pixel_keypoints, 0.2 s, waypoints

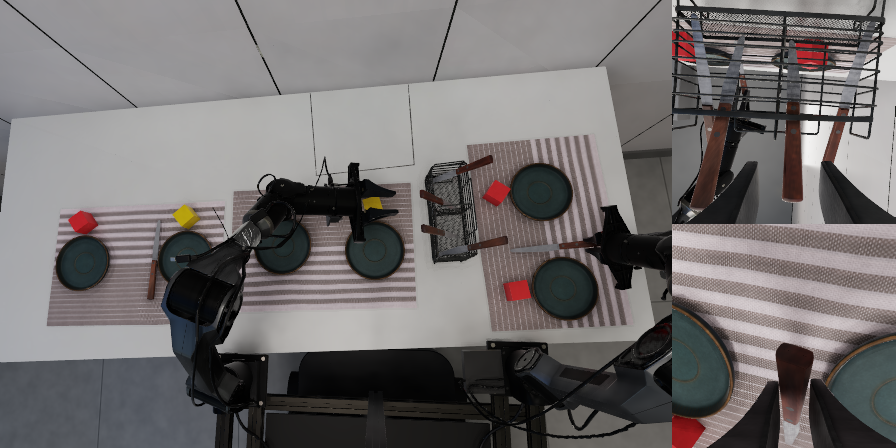R 541 42 856, -3 -4 100, 20 98 5, 15. L 108 -42 833, 96 2 28, -6 -96 27, 33. Camera 979, -9 -19 -98

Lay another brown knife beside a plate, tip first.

R798539500753520500756540500 L503462485558442479561485480
